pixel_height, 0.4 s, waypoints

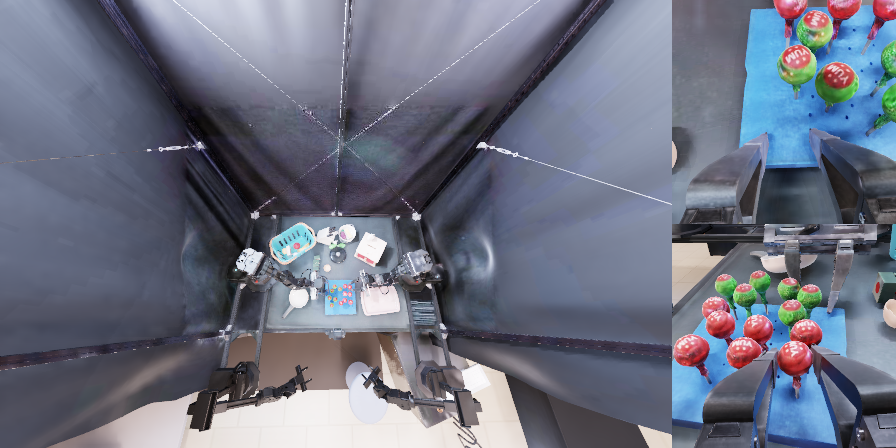R 115 1176 168, -96 20 -19, -19 3 98, 22. L -17 1214 178, 82 57 3, 3 0 -100, 32. Camera 1246, 3 90 44, 100 -3 0

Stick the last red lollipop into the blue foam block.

R350287072500500500513 L327286029500500502499
